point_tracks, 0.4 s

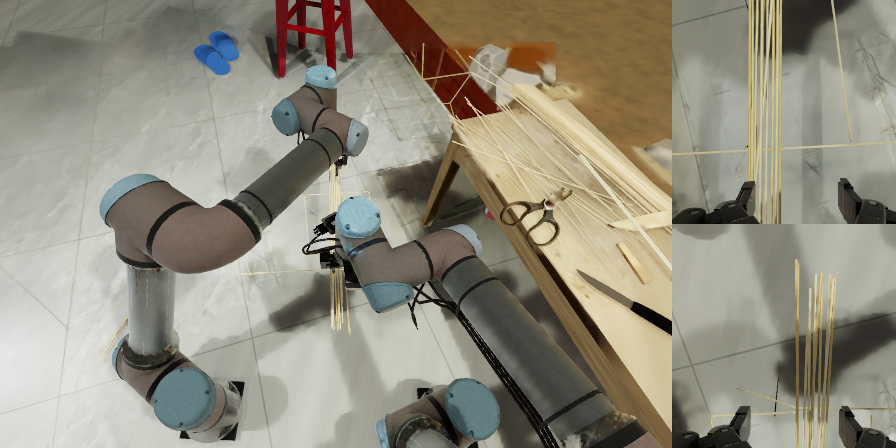R 33 109 870, -2 39 92, -100 2 -3, 74. L -35 -157 1069, 0 63 77, -100 3 -2, 69. Camera 1043, 0 -56 -83
0: (351.9, 252.5, 0.760)
1: (367.7, 267.3, 0.871)
2: (330.4, 268.2, 0.869)
10: (323.3, 141.1, 0.976)
11: (310.1, 173.4, 1.068)
12: (338.9, 172.7, 1.070)

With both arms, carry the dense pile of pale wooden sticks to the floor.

0: (340.2, 258.9, 0.774)
1: (357.4, 270.3, 0.888)
2: (320.8, 271.2, 0.886)
10: (334.8, 139.7, 0.984)
11: (320.3, 172.2, 1.075)
12: (349.0, 171.7, 1.077)
